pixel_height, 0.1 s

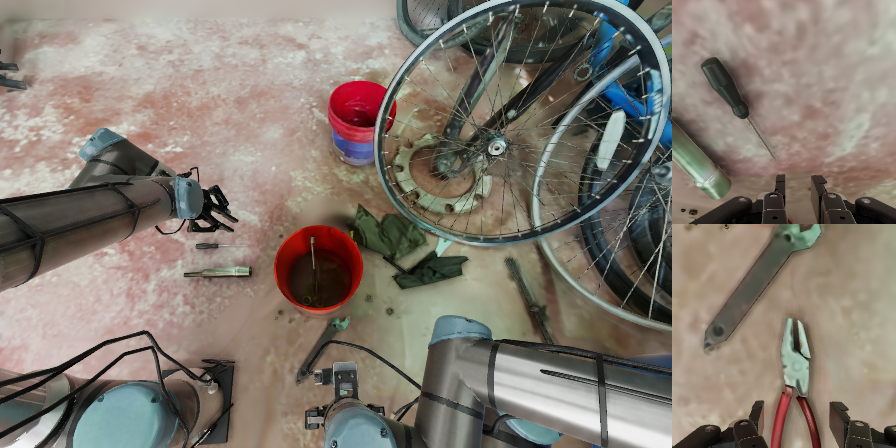R 35 684 -81, -1 100 0, 100 1 4, 56. L -255 677 332, 61 78 -15, 26 -2 96, 24. Camera 743, 3 89 45, 100 -3 0

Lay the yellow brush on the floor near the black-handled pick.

R342410059500500500499 L274218065504544506500
